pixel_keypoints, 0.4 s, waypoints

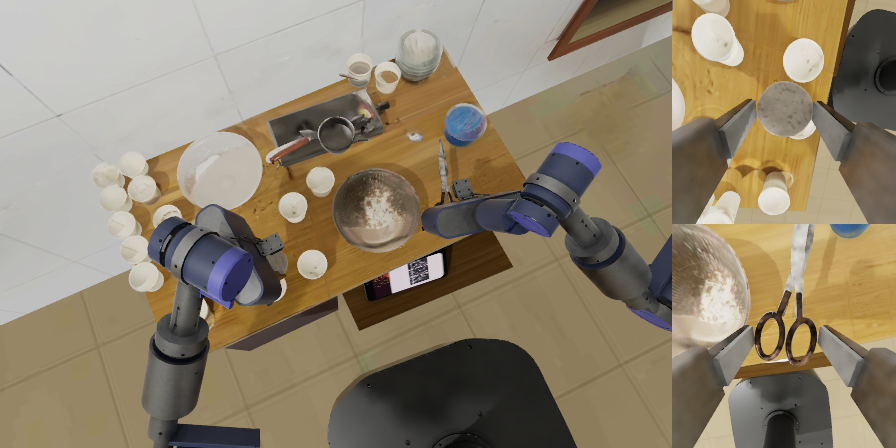R 213 -23 872, -9 -5 100, 97 -21 7, 60. L -115 69 828, 23 16 96, 51 82 -26, 52. Camera 922, -1 -28 -96

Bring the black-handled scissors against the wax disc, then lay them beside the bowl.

R629541485582539480608512485 L497469525520509524507469518
